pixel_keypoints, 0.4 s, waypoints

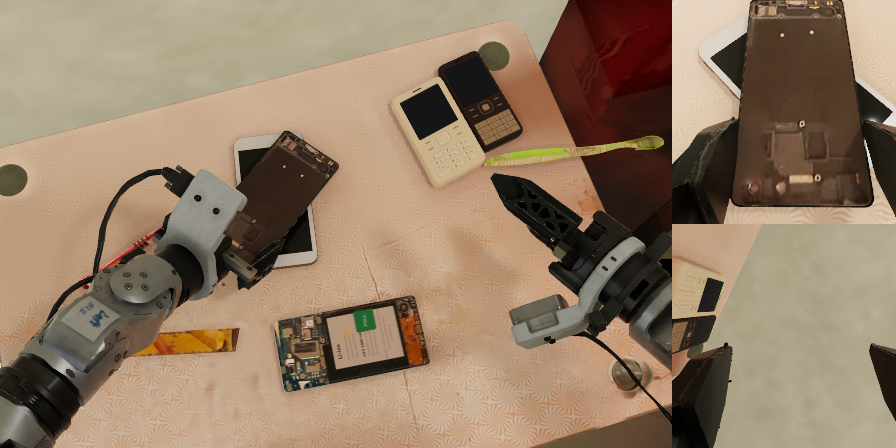R 149 -22 630, -65 -60 47, -43 -23 -87, 79. L -87 1 749, 47 -39 79, 81 55 -21, 70. Camera 735, 0 -33 -94

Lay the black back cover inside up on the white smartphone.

R804600497705490511677422513 L338584515434526519395484507
